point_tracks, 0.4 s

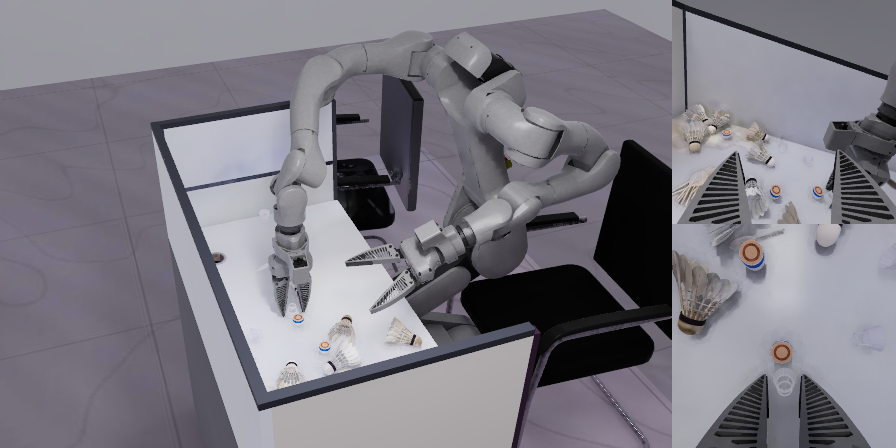R -107 207 1842, -1 82 57, -95 17 -26, 42. L 56 135 1633, -90 44 -5, -39 -74 54, 119. Camera 1231, 0 -83 -56
0: (291.4, 269.6, 1.774)
1: (304.6, 305.4, 1.850)
2: (280.4, 310.3, 1.834)
10: (410.4, 261.7, 1.640)
11: (348.8, 261.4, 1.671)
12: (374.8, 311.3, 1.596)

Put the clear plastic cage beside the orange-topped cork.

0: (284.1, 245.1, 1.764)
1: (297.1, 280.3, 1.845)
2: (272.7, 285.2, 1.829)
10: (410.4, 261.7, 1.640)
11: (348.8, 261.4, 1.671)
12: (374.8, 311.2, 1.596)
